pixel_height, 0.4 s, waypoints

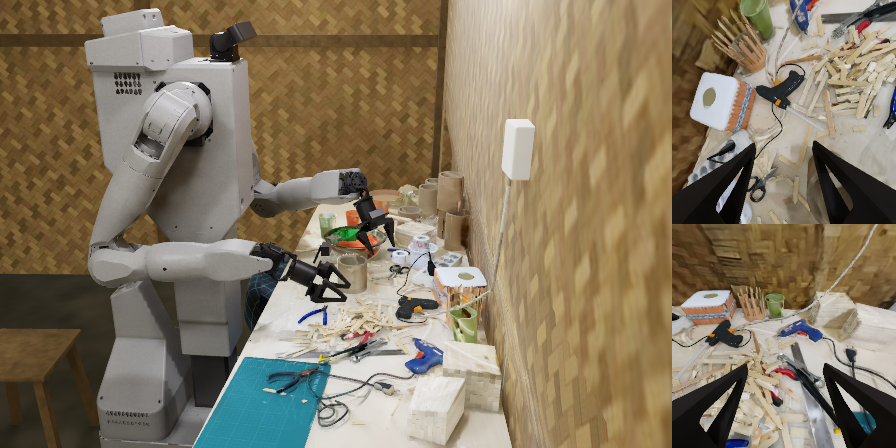R 21 733 1498, 92 37 -13, -12 -4 -99, 89. L 139 723 1772, 38 82 -42, -92 26 -30, 67. Camera 883, 0 34 94, 100 0 0

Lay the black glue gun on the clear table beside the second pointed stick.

R344291150500500500499 L399262146531544513501
